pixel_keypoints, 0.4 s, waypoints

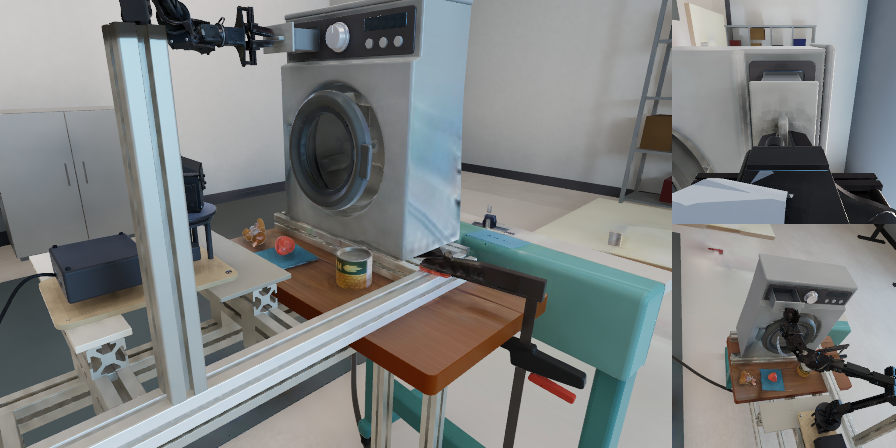R -129 -347 802, 76 -22 62, -1 -95 -33, 7. Camera 344, 0 -95 -32

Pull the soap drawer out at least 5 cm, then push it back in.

R387220522444234520444217523
